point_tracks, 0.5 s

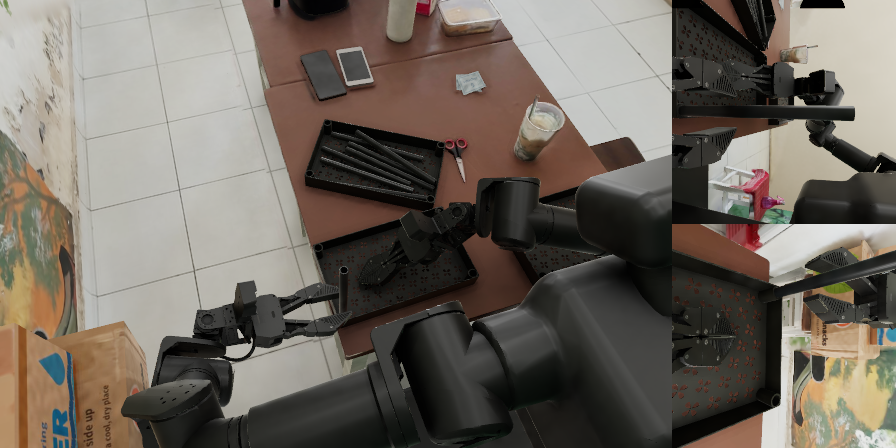R 65 118 1050, -71 55 44, -34 -82 47, 0. L 10 154 928, 93 -15 33, 30 82 -49, 39. Camera 987, 0 -50 -86
0: (409.9, 249.5, 0.997)
1: (368.2, 282.8, 1.045)
2: (364.7, 274.7, 1.055)
10: (280.1, 318.5, 0.889)
11: (346.4, 319.3, 0.914)
12: (336.8, 291.3, 0.942)

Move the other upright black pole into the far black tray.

0: (410.8, 250.6, 1.000)
1: (369.8, 283.9, 1.050)
2: (366.4, 275.9, 1.060)
10: (281.6, 316.3, 0.891)
11: (344.5, 307.6, 0.924)
12: (341.3, 298.1, 0.934)
